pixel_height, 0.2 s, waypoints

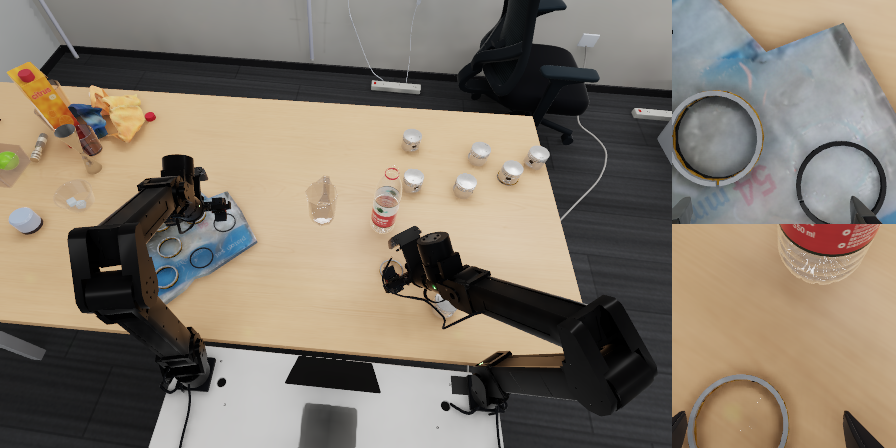R 159 830 419, -34 73 60, 87 -1 50, 72. L -330 810 542, -5 90 42, 99 0 11, 72. Camera 867, 1 84 54, 100 -1 0

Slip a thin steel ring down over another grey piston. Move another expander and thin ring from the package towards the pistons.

R396269027500497501501 L197215057499496500501
